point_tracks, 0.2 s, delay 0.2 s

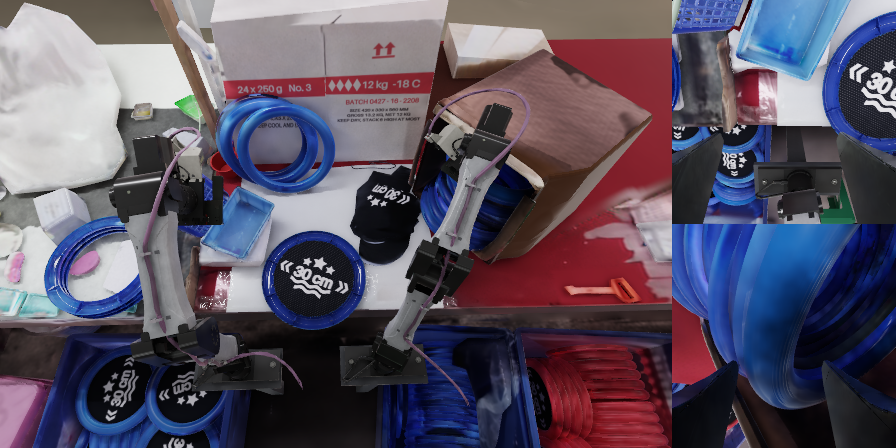R 366 -119 888, 25 0 97, 64 -75 -17, 62. L -301 -12 779, -3 0 100, 100 -2 3, 87. Camera 995, 1 -48 -88
0: (488.7, 170.3, 0.771)
1: (469.1, 189.5, 0.895)
2: (492.3, 164.5, 0.881)
10: (177.4, 217.9, 0.659)
11: (224.7, 218.2, 0.780)
12: (176.1, 219.2, 0.777)

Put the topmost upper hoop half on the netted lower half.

0: (488.1, 172.6, 0.775)
1: (468.0, 192.2, 0.898)
2: (491.0, 167.5, 0.885)
